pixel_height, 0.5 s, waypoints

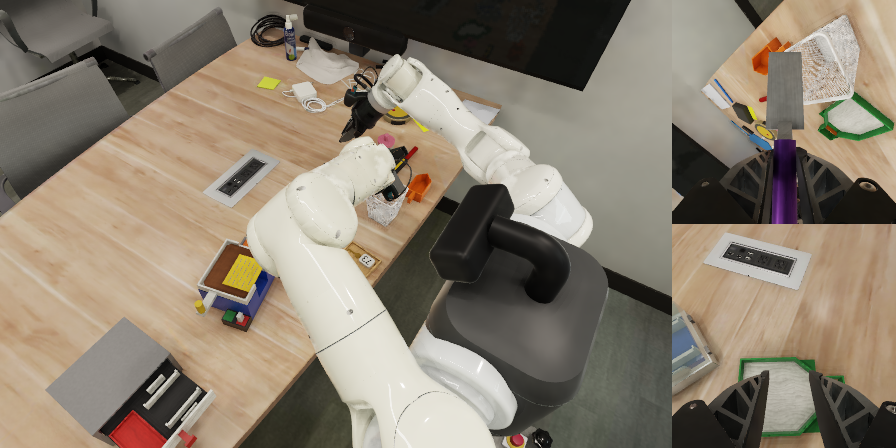R 34 785 958, -56 82 12, 21 0 98, 27. L 119 709 759, 22 66 72, -84 50 -20, 16. Camera 956, 1 78 63, 100 -1 0

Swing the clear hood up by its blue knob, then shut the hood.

R346137171500500500499 L385161248518531523484
